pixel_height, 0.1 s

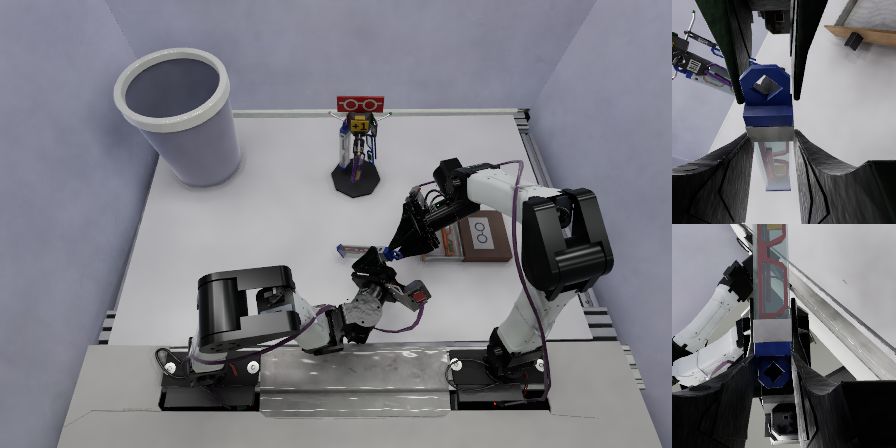R 129 715 338, -85 46 -26, 53 79 -32, 28. L 93 737 334, 46 6 88, 50 80 -32, 30. Camera 851, 0 87 49, 100 0 0

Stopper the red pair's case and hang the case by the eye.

R395248138501500500472 L379255116500500499470
